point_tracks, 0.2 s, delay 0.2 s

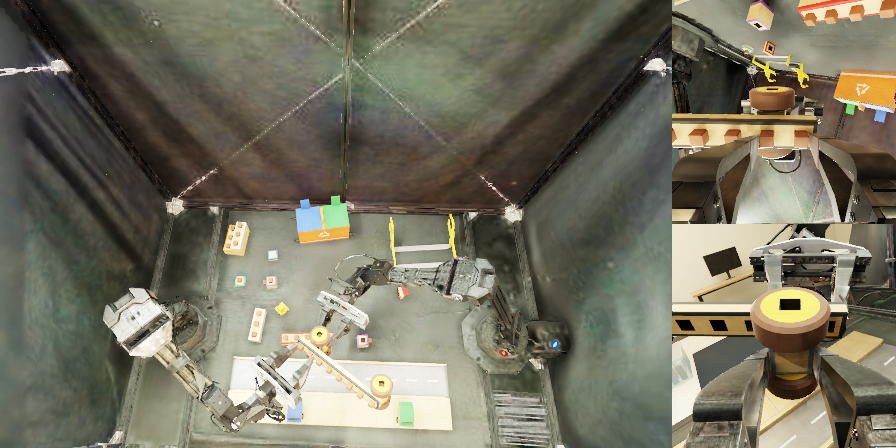R -33 301 1030, -55 71 -44, -82 -35 45, 31. L -83 328 1000, 65 -48 58, -76 -41 51, 45. Camera 1240, 0 -44 -90
0: (348.0, 302.6, 1.084)
1: (331.5, 344.1, 1.019)
2: (315.7, 334.7, 1.042)
10: (267.4, 387.8, 0.930)
11: (294.1, 346.1, 1.017)
12: (312.5, 361.0, 0.984)

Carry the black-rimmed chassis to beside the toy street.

0: (347.6, 307.2, 1.076)
1: (327.4, 347.0, 1.017)
2: (321.0, 343.4, 1.026)
10: (277.7, 388.3, 0.929)
11: (304.1, 346.4, 1.004)
12: (310.5, 349.9, 0.995)
